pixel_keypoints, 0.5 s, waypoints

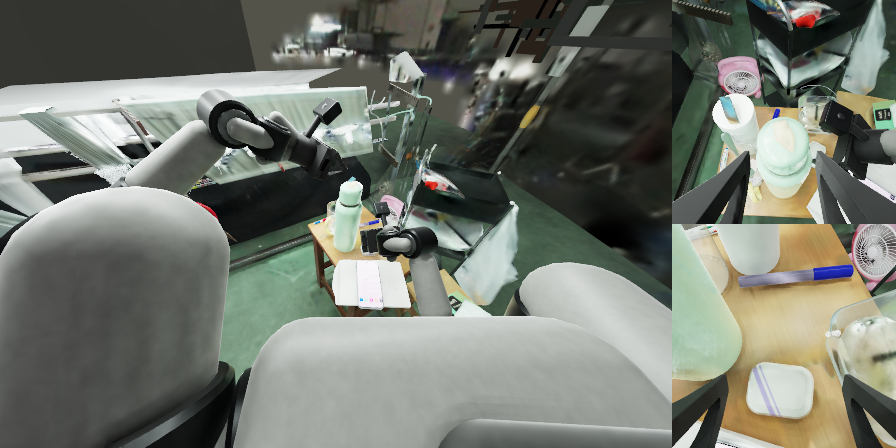R 127 48 631, -15 3 99, 98 -12 15, 75. L 3 -141 460, 68 7 73, 55 60 -58, 44. Base. Camera 556, 2 -70 -71

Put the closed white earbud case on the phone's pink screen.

R551528501521528503552521500 L461387500510423495493405504 B500500500
